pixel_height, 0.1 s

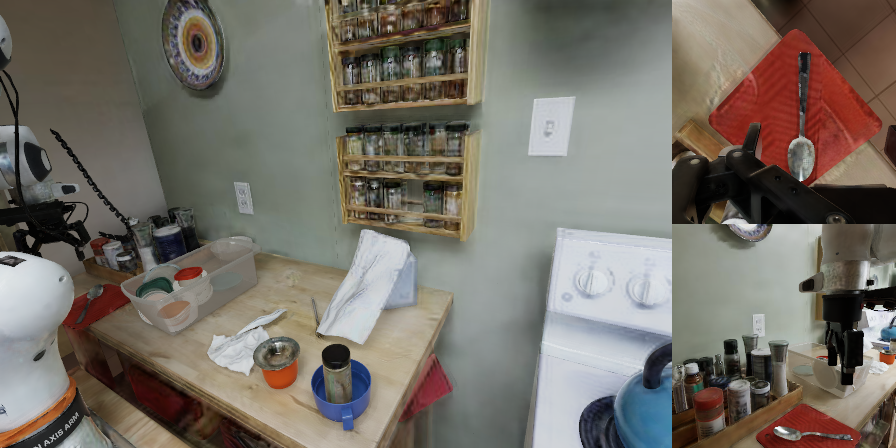R -746 354 810, 0 100 -1, -96 0 -28, 87. Camera 518, -3 35 94, 100 8 0

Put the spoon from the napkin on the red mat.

R063263165500500500501
